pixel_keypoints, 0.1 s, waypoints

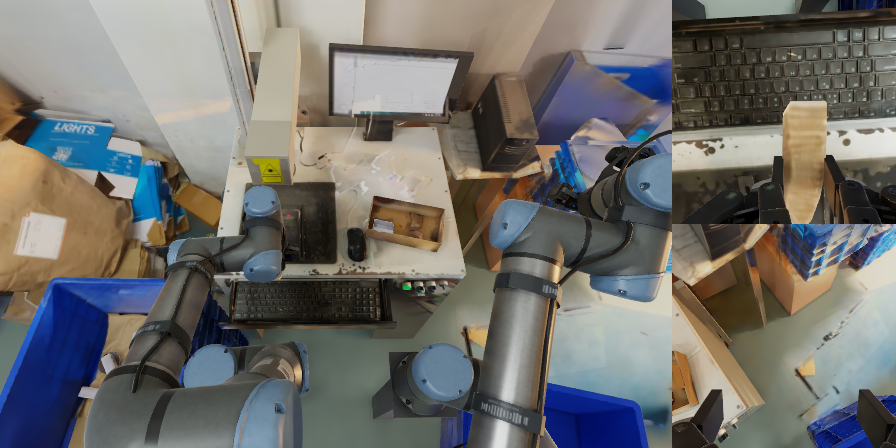R 501 -19 758, 26 11 96, 81 52 -28, 88. L -165 108 1034, -2 52 86, -100 -4 0, 29. Camera 1048, 2 -51 -86

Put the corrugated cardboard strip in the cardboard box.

R765473499713466501767508498 L453534480451562483463565481
